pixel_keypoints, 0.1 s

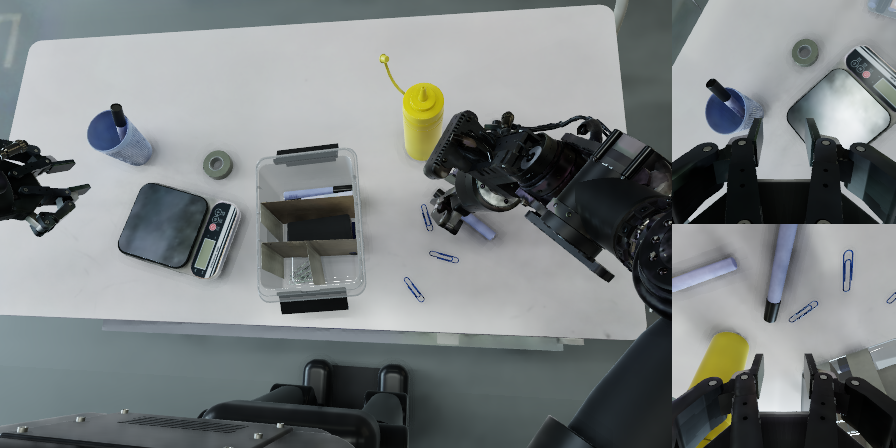R 166 -49 763, -19 1 98, -50 86 -11, 40. L -382 -67 725, 39 -23 89, 54 84 -1, 38. Camera 851, -16 -25 -95

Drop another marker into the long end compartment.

R657454525632436522610485523 L157454500251459500227405500
